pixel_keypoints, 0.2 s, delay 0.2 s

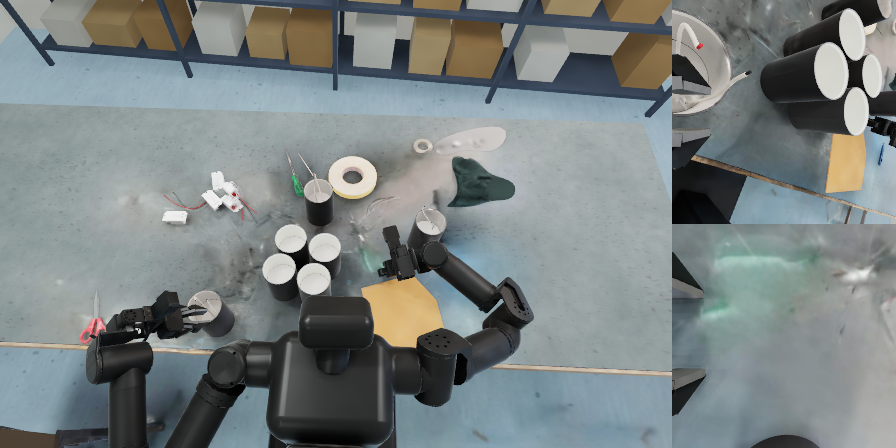R 194 165 1355, -7 25 97, 96 -23 13, 57. L -377 265 1084, 65 11 75, 39 80 -45, 29. Camera 1281, 0 -49 -87

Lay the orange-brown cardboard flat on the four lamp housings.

R562564507542576506566567507 L326645500370652500366628500
